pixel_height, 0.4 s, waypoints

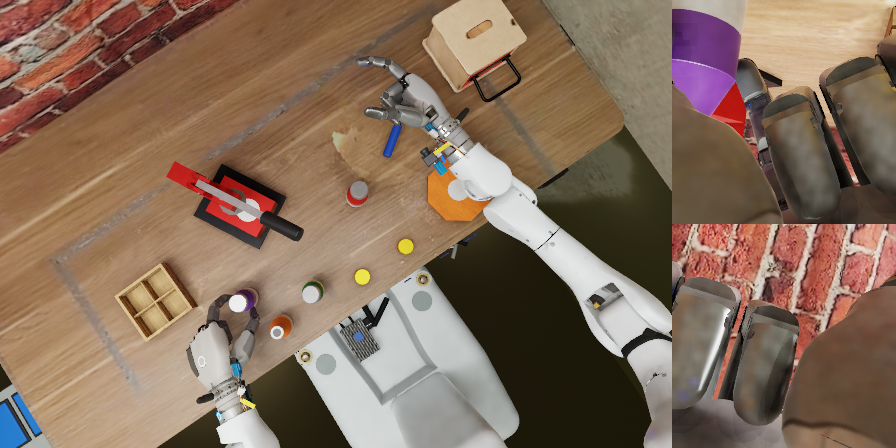R 57 783 295, -99 -8 -10, 12 -37 -92, 95, tips -79 -107 231, -80 -222 230, -33 -144 134, -12 -146 130, 7 -153 122. L -184 922 -102, 25 83 50, -89 0 45, 37, tips -56 141 219, -57 190 220, -24 149 122, -4 151 119, 16 156 110. Camera 979, 1 100 7, 100 -1 0

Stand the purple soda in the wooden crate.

L239309080500499501464
